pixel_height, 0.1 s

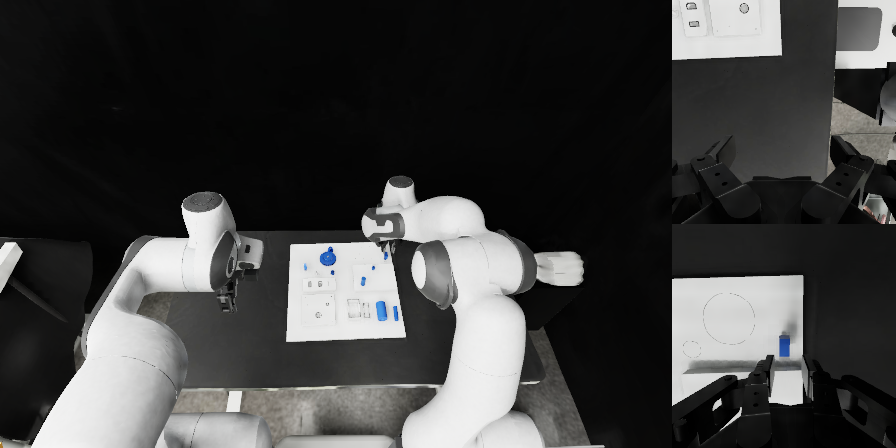R 212 1015 755, 3 100 0, 100 -3 3, 26. L -234 786 438, -1 100 -2, 1 -2 -100, 85. Camera 1093, 2 76 65, 100 -2 0

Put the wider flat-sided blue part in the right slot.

R388249064500499504499
